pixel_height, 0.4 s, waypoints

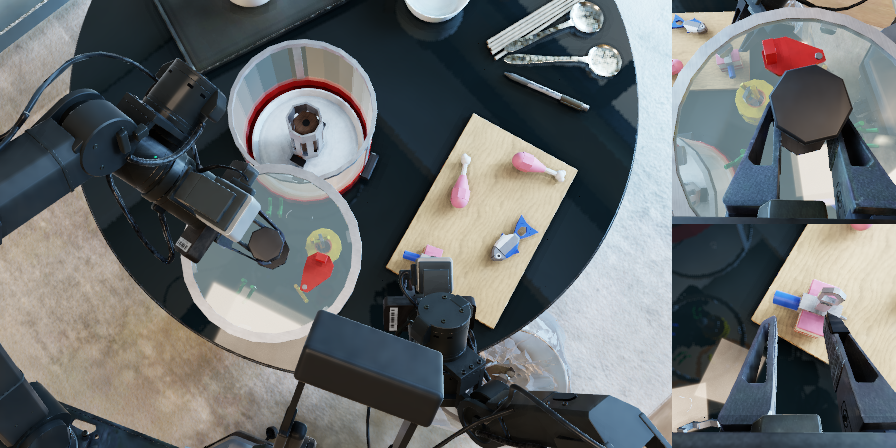R 123 854 64, 3 71 70, 100 -4 1, 28. L -75 667 84, 69 57 -45, -54 -1 -84, 26. Camera 960, 0 99 16, 100 0 0

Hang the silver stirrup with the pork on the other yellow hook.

R426282096508524502501 L268247293500500500474
